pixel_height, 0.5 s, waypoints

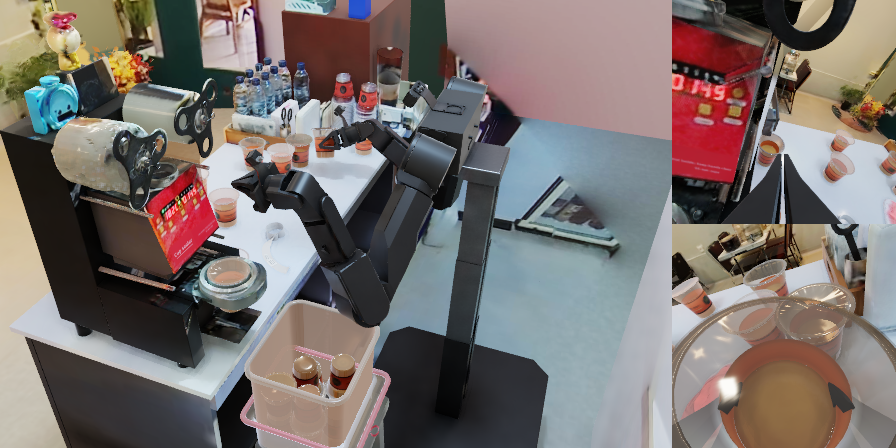R -36 1005 1951, -89 44 15, 31 33 89, 64. L -227 748 1252, -89 17 43, 37 -31 88, 2. Camera 1118, 0 56 83, 100 0 0

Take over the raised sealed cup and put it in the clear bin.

R318146147470491507459 L257182338529507484522
